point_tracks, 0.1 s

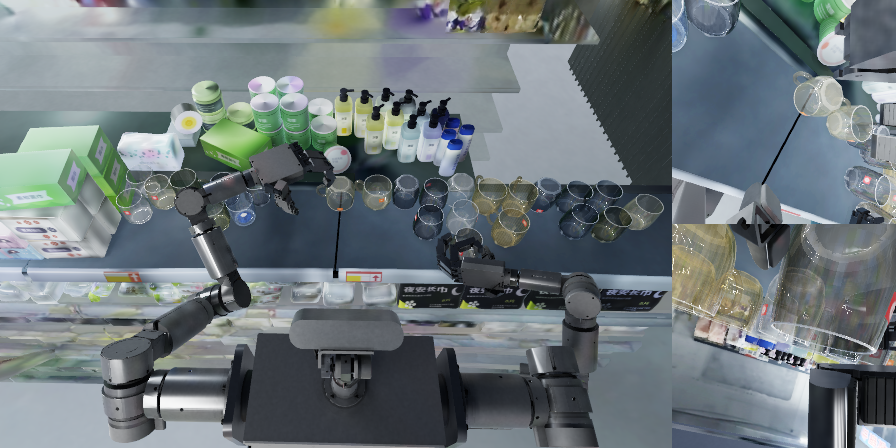R 374 64 1119, 19 -66 73, 95 31 4, 73, tips -58 -53 144, -87 -146 147, -54 -150 141, -6 -90 63. L -80 -81 1036, 21 64 74, 59 -68 43, 99, tips -59 60 142, -81 168 130, -61 199 127, -11 105 33. Camera 1013, -1 -57 -82
0: (471.6, 278.9, 1.031)
1: (453.3, 241.5, 1.117)
2: (484.4, 251.8, 1.121)
3: (-0.058, -0.053, 0.144)
4: (-0.087, -0.146, 0.147)
5: (-0.054, -0.150, 0.141)
6: (-0.006, -0.090, 0.063)
10: (291.9, 157.8, 0.948)
11: (319.3, 178.5, 1.062)
12: (290.6, 208.3, 1.011)
13: (-0.059, 0.060, 0.142)
14: (-0.081, 0.168, 0.130)
15: (-0.061, 0.199, 0.127)
16: (-0.011, 0.105, 0.033)

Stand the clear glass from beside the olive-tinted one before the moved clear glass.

0: (471.3, 279.3, 1.032)
1: (461.9, 244.9, 1.120)
2: (475.5, 249.5, 1.121)
3: (-0.058, -0.052, 0.145)
4: (-0.086, -0.145, 0.146)
6: (-0.006, -0.090, 0.064)
10: (291.9, 157.8, 0.948)
11: (319.6, 178.2, 1.062)
12: (290.4, 208.6, 1.011)
14: (-0.080, 0.168, 0.130)
15: (-0.061, 0.198, 0.127)
16: (-0.011, 0.105, 0.032)
